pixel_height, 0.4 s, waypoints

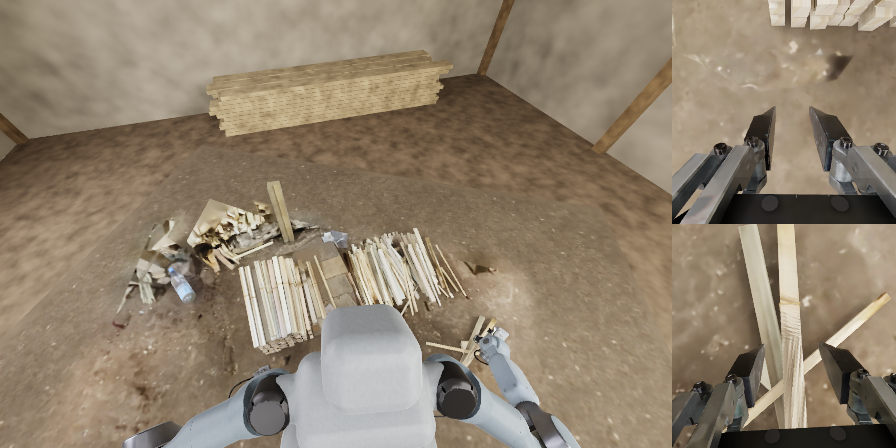R 678 1369 327, 30 91 28, 68 1 -74, 48. L -339 1361 187, -15 91 39, 93 0 36, 29. Camera 1472, -2 78 63, 100 3 0

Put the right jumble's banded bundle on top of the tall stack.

R479343046500500500499 L272377111500500500502
